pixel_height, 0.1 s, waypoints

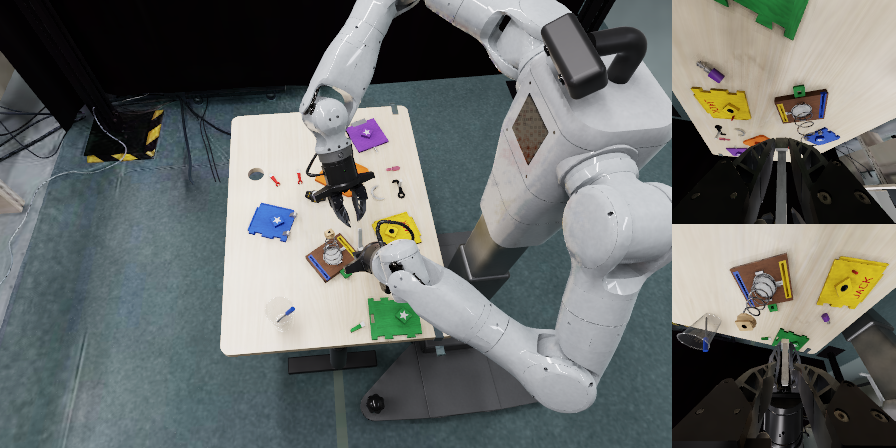R 39 863 513, 26 79 -55, 91 0 42, 25. L 60 935 468, -25 79 55, -91 0 -42, 15. Camera 1071, 0 86 50, 100 0 0

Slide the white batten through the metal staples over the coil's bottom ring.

R358231187500500500499 L362251136499500500485
